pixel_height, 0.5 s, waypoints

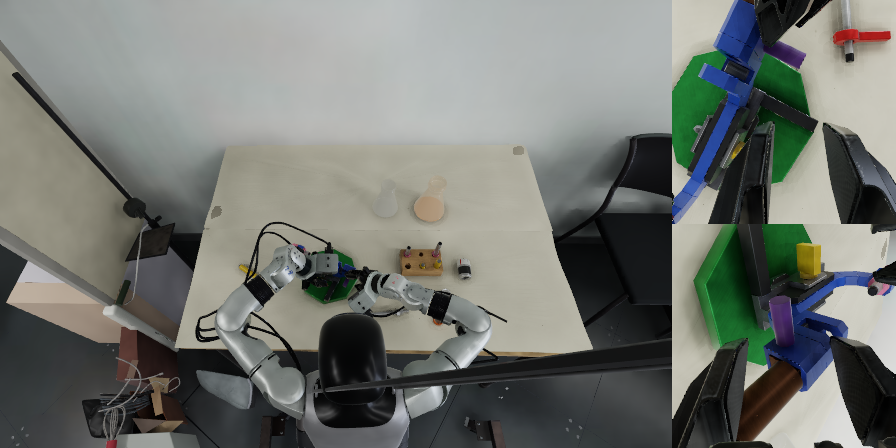R 21 940 404, -62 68 39, -55 -74 40, 46. L -54 916 397, 47 88 1, -2 2 -100, 27. Camera 1053, -2 85 53, 100 3 0

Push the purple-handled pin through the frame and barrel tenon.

R366280141473545504504 L324287110507458486502
